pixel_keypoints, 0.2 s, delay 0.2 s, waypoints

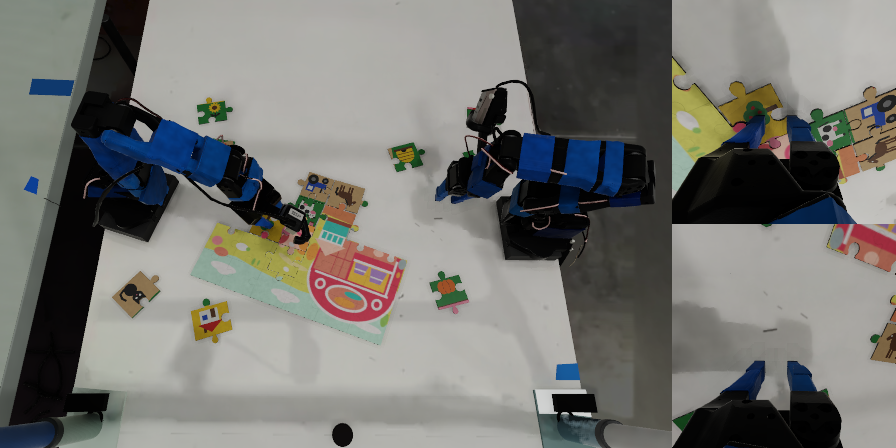R 173 -44 641, -21 30 93, -98 -12 -18, 18. L -100 -16 672, 22 39 89, 67 -72 15, 17. Camera 636, 1 -37 -93

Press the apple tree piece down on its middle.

R650409499618461499598456500 L409431494447473494433494495
